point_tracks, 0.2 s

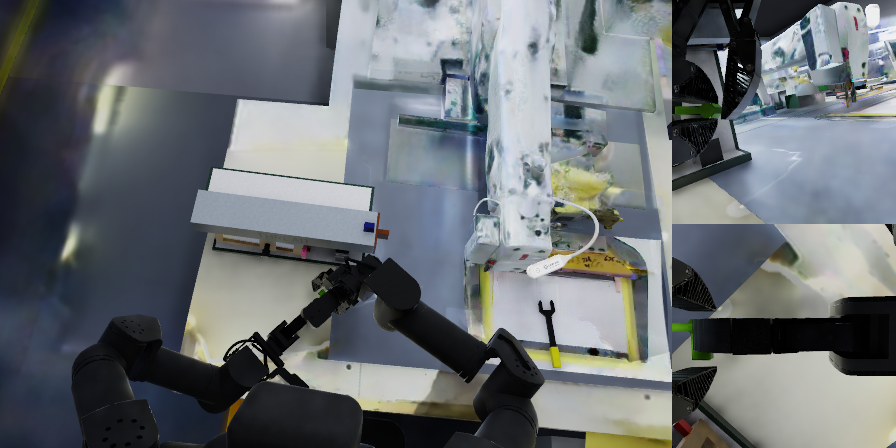R -23 175 1366, -30 28 91, -64 -76 2, 50. L -30 186 1365, 71 -59 39, -24 32 92, 13. Camera 1441, 1 -37 -93
0: (341.8, 287.7, 1.257)
1: (335.6, 307.7, 1.365)
2: (317.0, 285.4, 1.367)
10: (286.3, 334.1, 1.319)
11: (322.0, 302.5, 1.381)
12: (325.0, 299.8, 1.350)

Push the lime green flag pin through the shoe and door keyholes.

0: (342.0, 286.8, 1.255)
1: (335.8, 307.0, 1.364)
2: (316.9, 284.7, 1.365)
10: (285.6, 334.0, 1.320)
11: (321.7, 301.9, 1.376)
12: (323.5, 300.2, 1.358)
